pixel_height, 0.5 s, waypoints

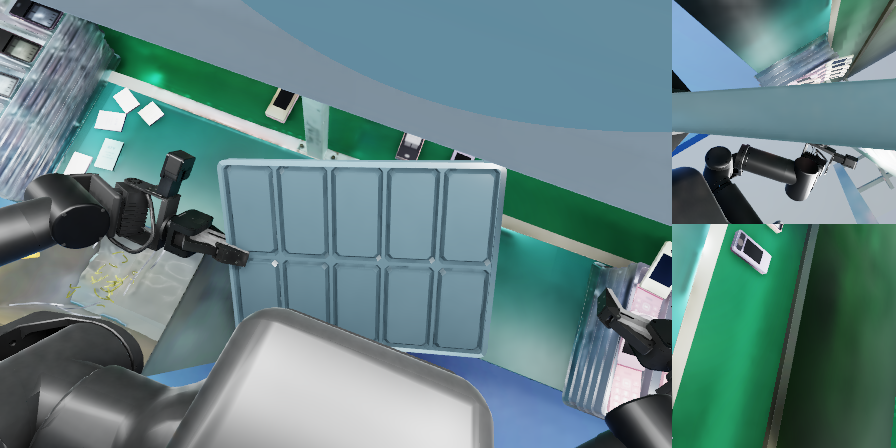R 470 588 26, 8 60 80, 99 0 -10, 107. L -162 632 89, 93 6 -37, -14 -86 -49, 16. Camera 850, 0 98 22, 100 0 0

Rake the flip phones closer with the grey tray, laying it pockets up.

R637291262500500500500 L269252208509498508484
